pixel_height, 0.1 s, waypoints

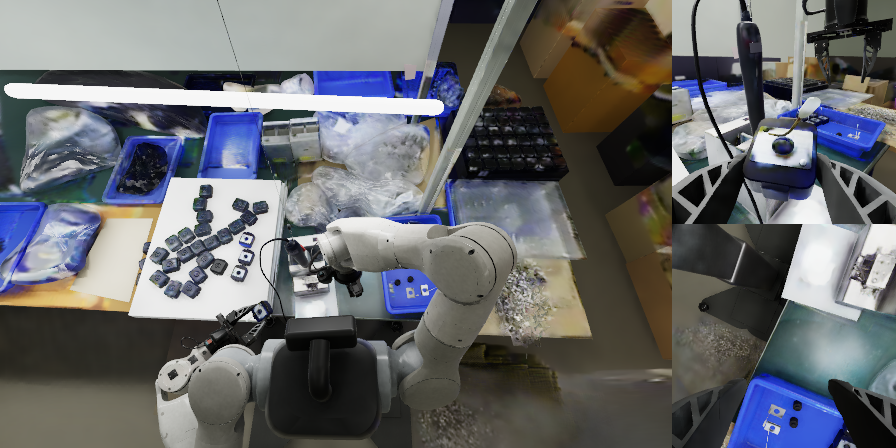R 38 931 268, 10 99 -12, -39 15 91, 61. L -238 964 188, 73 13 67, 67 -3 -74, 46. Camera 1197, -1 89 45, 100 1 0

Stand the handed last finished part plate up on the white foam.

R352284266500500500501 L252308184488504512483
